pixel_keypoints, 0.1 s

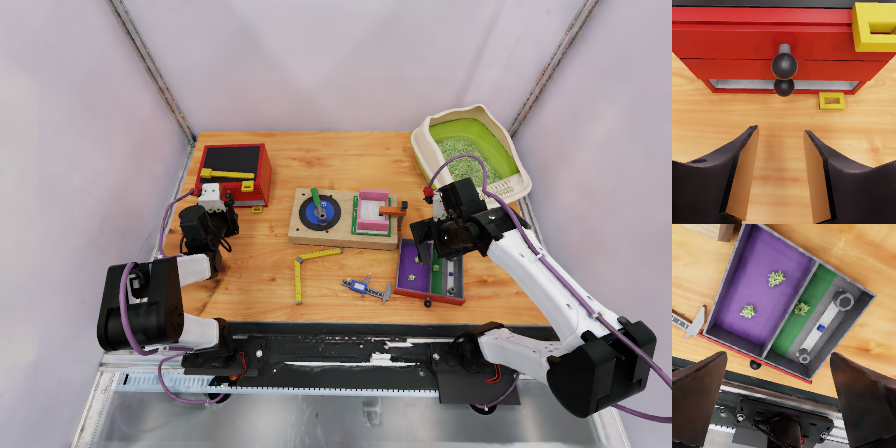R 253 70 784, -10 13 99, 95 -28 13, 87. L -316 -26 923, -2 -62 79, 100 -4 -1, 40. Camera 854, -2 -50 -86

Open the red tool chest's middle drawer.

R625538500582552500621533500 L381524498403482496382483496
